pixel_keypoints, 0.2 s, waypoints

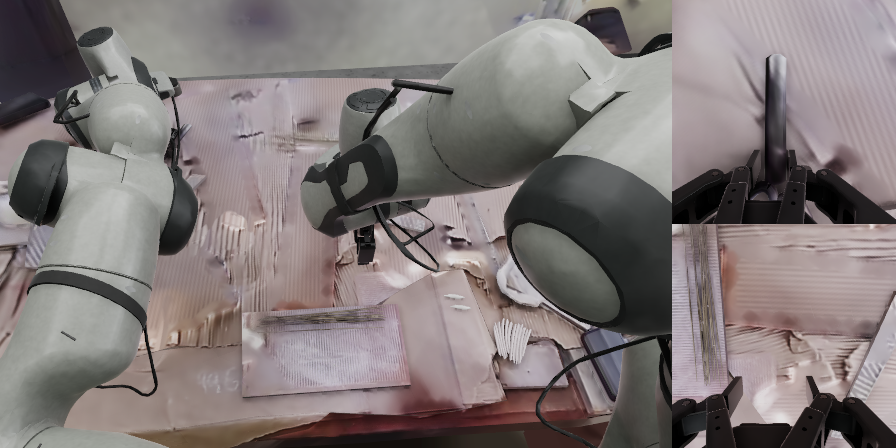R 48 41 926, -1 59 80, -6 -80 59, 70. L -428 -183 1196, 7 47 88, 95 23 -20, 34. Camera 838, 0 -66 -75

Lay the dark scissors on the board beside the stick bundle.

R542440524540528523536476519 L309343500333392503326389498
